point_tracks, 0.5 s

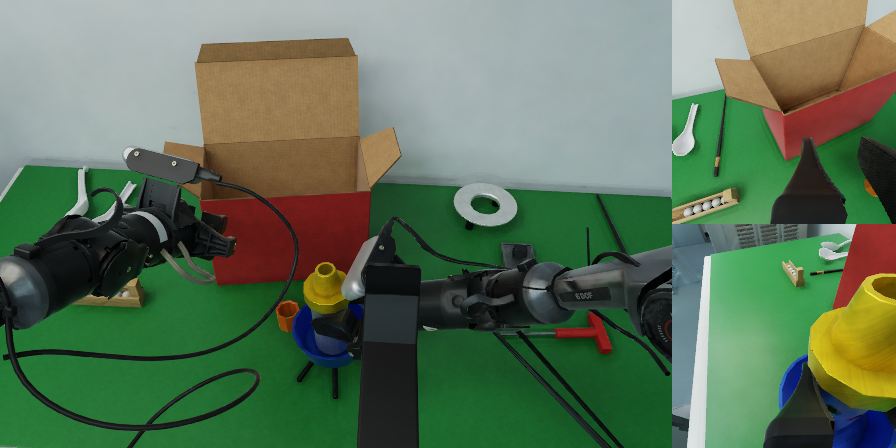R -5 109 786, -81 13 58, 37 -66 66, 47. L -164 -6 769, 26 -17 95, 94 28 -21, 39. Camera 752, 0 -71 -70
0: (415.5, 305.0, 0.717)
1: (321.9, 330.1, 0.764)
2: (341.4, 290.7, 0.808)
10: (151.0, 237.8, 0.656)
11: (225.4, 225.8, 0.763)
12: (182.8, 212.6, 0.776)

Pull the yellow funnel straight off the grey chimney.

0: (409.5, 310.9, 0.725)
1: (320.0, 319.3, 0.779)
2: (325.8, 306.4, 0.793)
10: (169.0, 236.3, 0.639)
11: (252.7, 258.6, 0.736)
12: (216.0, 229.5, 0.761)
